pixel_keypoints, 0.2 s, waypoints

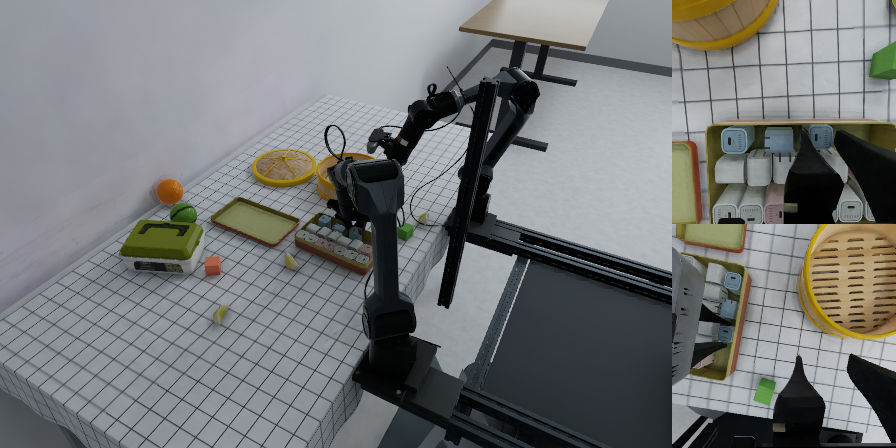R 143 -132 1405, -31 68 66, 33 -58 75, 53. L 54 8 1338, 17 58 80, 84 34 -42, 35. Camera 875, 1 -79 -61

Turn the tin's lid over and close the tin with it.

R567382500546442498553421502 L509444486522490490507483486
